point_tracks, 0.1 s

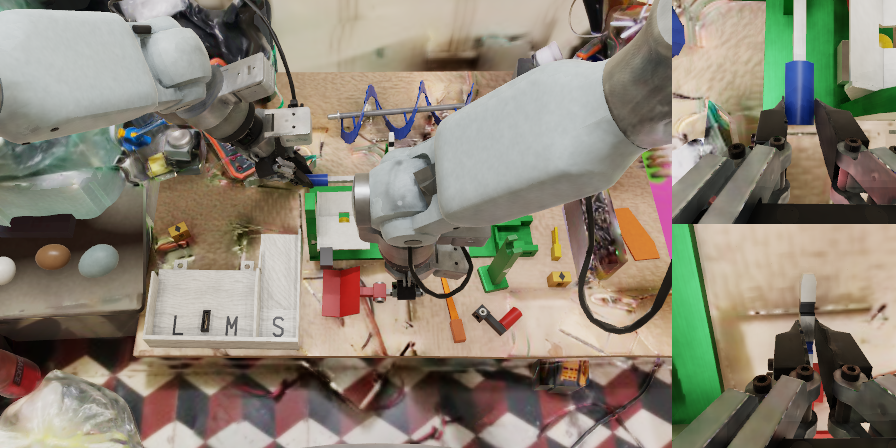R 104 103 876, 9 44 89, -2 90 -44, 8. L -41 -68 882, 50 37 78, 3 90 -44, 18. Camera 844, -1 -44 -90
0: (406.8, 261.6, 0.769)
1: (405.1, 283.6, 0.882)
2: (405.7, 301.3, 0.869)
10: (261.6, 140.8, 0.788)
11: (309.2, 190.0, 0.874)
12: (309.1, 168.4, 0.891)

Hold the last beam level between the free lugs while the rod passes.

0: (408.6, 261.0, 0.756)
1: (406.7, 286.0, 0.868)
2: (407.2, 298.8, 0.859)
10: (261.6, 140.8, 0.788)
11: (309.1, 189.0, 0.875)
12: (309.0, 169.3, 0.890)
